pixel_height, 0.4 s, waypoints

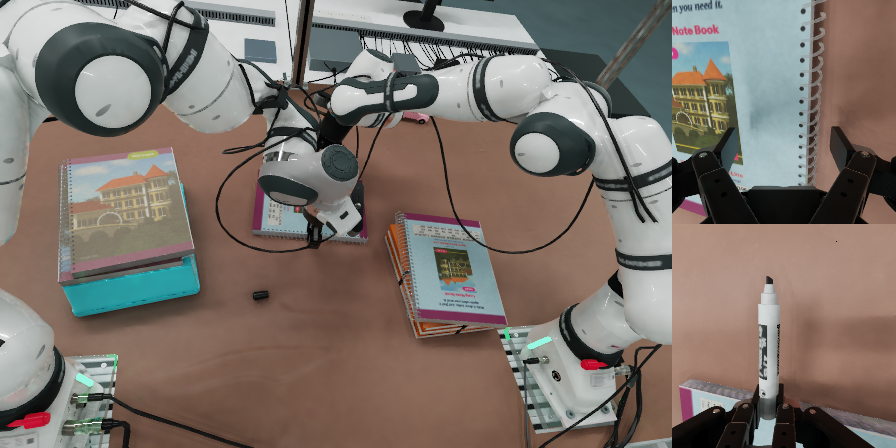R 84 827 848, -32 95 -7, 95 32 3, 16. L 92 834 629, -2 95 30, 2 30 -95, 79. Camera 865, 15 78 61, 98 -18 0

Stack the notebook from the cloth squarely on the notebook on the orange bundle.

R312169025500501499484 L311228025500499499499
